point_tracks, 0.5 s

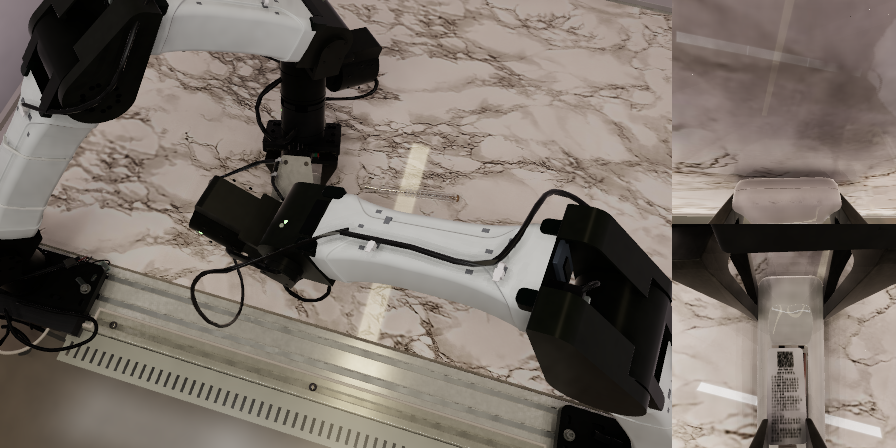R -54 10 708, -4 -10 99, 100 6 5, 22. L -48 -54 770, -4 77 63, 100 6 0, 51. Camera 701, 2 -40 -92
0: (291.6, 243.9, 0.589)
1: (279.6, 230.5, 0.707)
2: (311.4, 232.5, 0.709)
10: (303.1, 111.4, 0.694)
11: (327.2, 187.9, 0.770)
12: (278.4, 185.1, 0.770)

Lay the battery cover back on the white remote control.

0: (292.5, 238.9, 0.590)
1: (290.0, 230.6, 0.711)
2: (313.5, 231.9, 0.710)
10: (303.2, 113.7, 0.698)
11: (318.6, 188.6, 0.775)
12: (284.3, 185.9, 0.775)
